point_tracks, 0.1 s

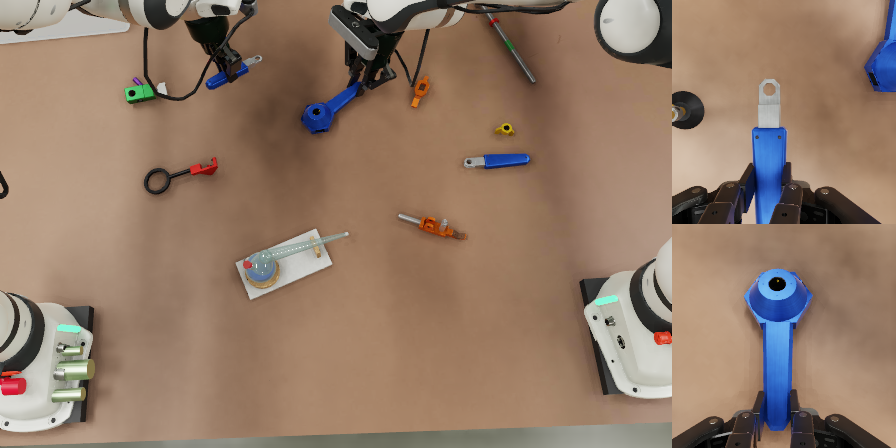R 44 -291 1219, -33 58 74, -64 -72 28, 24. L -219 -305 1156, 11 46 88, 64 65 -41, 27. Camera 1067, -2 -34 -94
0: (378.2, 41.1, 1.130)
1: (363.3, 94.1, 1.213)
2: (349.9, 80.6, 1.225)
10: (209.4, 27.3, 1.050)
11: (234.1, 78.8, 1.146)
12: (221.1, 66.3, 1.166)

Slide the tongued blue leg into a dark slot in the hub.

0: (378.3, 41.0, 1.130)
1: (359.8, 90.4, 1.216)
2: (353.6, 84.1, 1.222)
10: (214.7, 28.9, 1.048)
11: (233.8, 76.4, 1.151)
12: (230.4, 69.7, 1.159)
